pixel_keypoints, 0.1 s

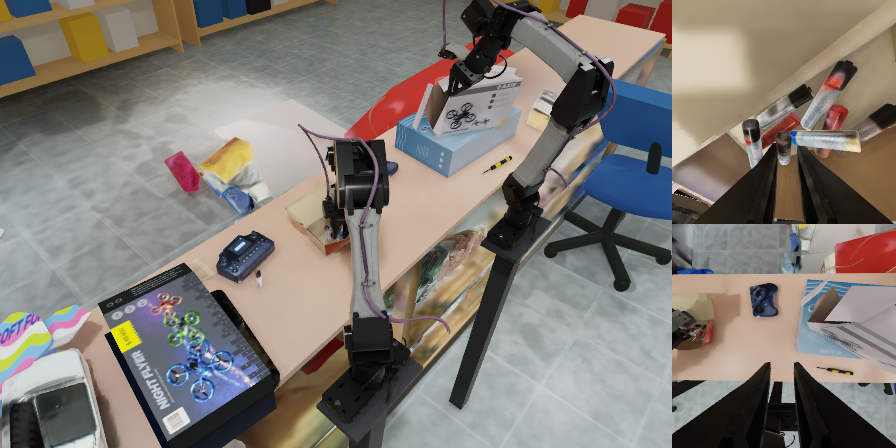R 315 -356 1241, -35 46 81, 68 -47 56, 23. L 9 29 1231, -11 80 59, 98 -1 19, 20. Camera 857, 0 -75 -66

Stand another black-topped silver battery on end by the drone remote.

R644250500614304502621298498 L508463500509520498497520499
